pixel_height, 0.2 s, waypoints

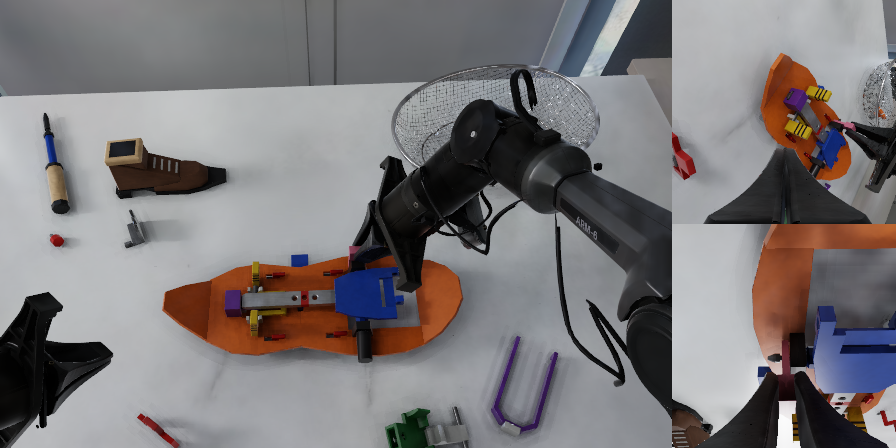R 36 566 343, -49 87 -2, 6 1 -100, 10. L -223 488 182, 47 67 57, 43 -74 52, 0. Camera 643, 0 83 56, 100 0 0

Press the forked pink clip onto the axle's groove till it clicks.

R366257060498501499490 L092356154500500500500
